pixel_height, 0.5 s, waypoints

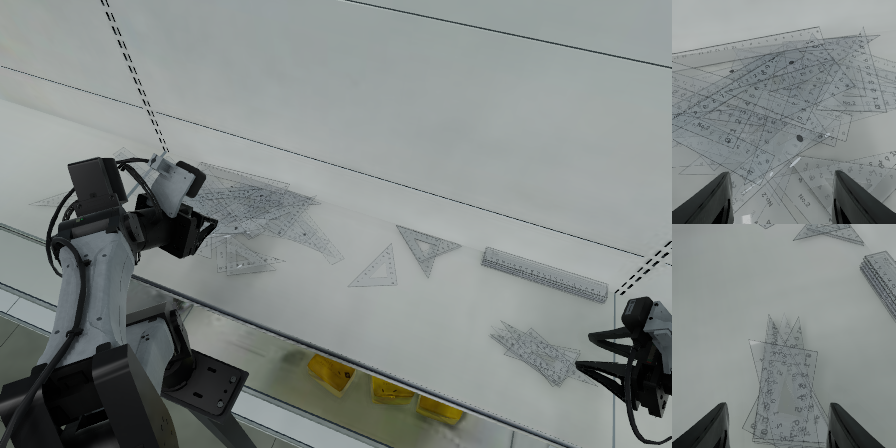R 360 633 227, -67 57 46, 60 7 79, 50. L -224 620 450, 38 65 66, 87 -1 -50, 50. Camera 725, 0 82 58, 100 0 0

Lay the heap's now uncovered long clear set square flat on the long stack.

R639350127503507496501 L198217106500499500501
